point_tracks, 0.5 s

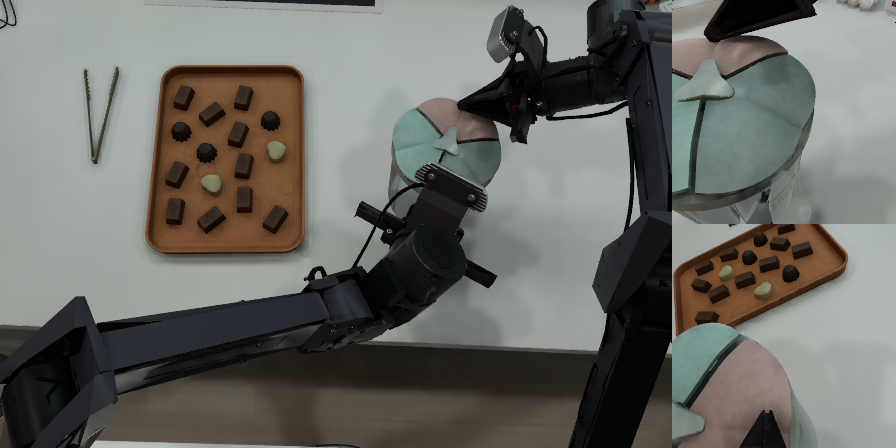R 166 -150 792, -84 7 54, 33 -73 60, 0. L 136 -15 757, 45 -53 72, 86 47 -19, 0. Camera 830, 1 -38 -92
0: (567.4, 86.8, 0.727)
1: (466.7, 109.4, 0.786)
2: (470.0, 99.6, 0.798)
10: (413.3, 269.4, 0.670)
11: (456.7, 215.5, 0.755)
12: (441.7, 207.7, 0.759)

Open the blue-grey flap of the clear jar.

0: (565.4, 90.3, 0.734)
1: (467.5, 115.4, 0.798)
2: (471.0, 105.9, 0.810)
10: (414.1, 259.1, 0.664)
11: (458.2, 205.9, 0.748)
12: (443.1, 198.0, 0.752)
